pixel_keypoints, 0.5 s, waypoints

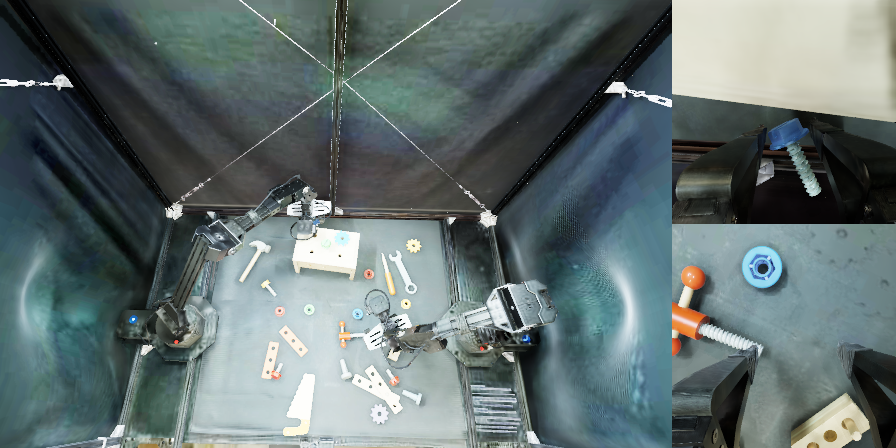R 131 334 1177, -24 9 97, 88 -39 26, 59. L -73 -6 1329, 15 53 84, -99 4 15, 32. Camera 1240, 3 -44 -90

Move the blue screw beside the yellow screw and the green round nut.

R555666500530663500551646500 L434467430454488433464485421
